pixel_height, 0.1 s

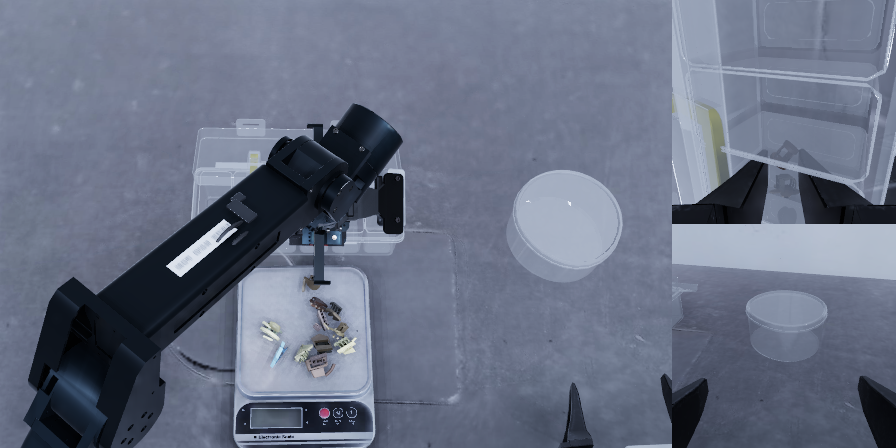R 308 781 225, -7 22 97, 100 -4 8, 88. L 9 850 461, -3 91 41, 1 41 -91, 16. Camera 892, 4 89 46, 100 -4 0

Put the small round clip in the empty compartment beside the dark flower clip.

L314207041501500500495
